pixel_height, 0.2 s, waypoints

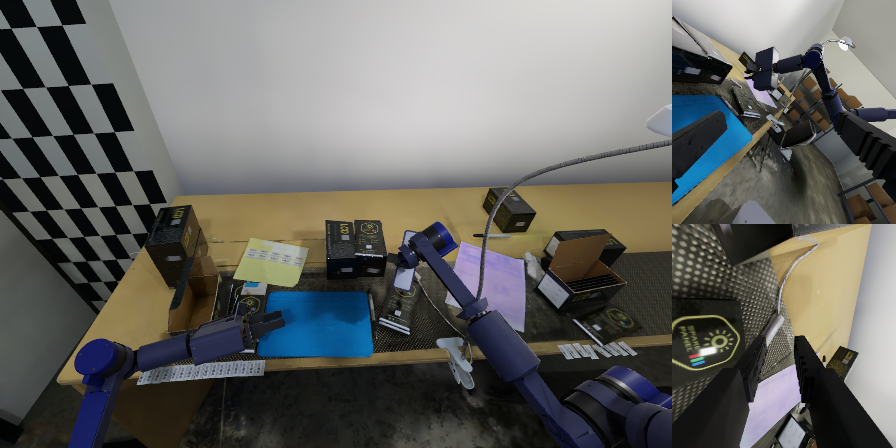R 215 641 589, 23 75 62, 25 -66 71, 20. L -121 539 337, 94 0 33, 24 -70 -67, 82. Base. Camera 744, 0 64 77, 100 -1 0

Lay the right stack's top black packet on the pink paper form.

R410274084479505509501 L276319205 B500500500
